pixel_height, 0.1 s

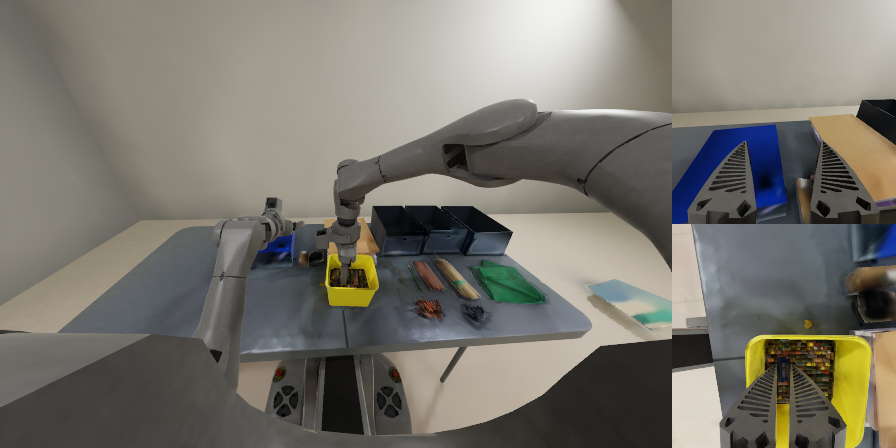R 38 522 508, 0 100 1, 2 -1 100, 18. L -193 409 707, 3 44 90, 100 -1 -2, 119. Base. Camera 619, 1 50 87, 100 -2 0

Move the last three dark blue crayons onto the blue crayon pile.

R344278103500500500493 L288223211500500500499 B500500500
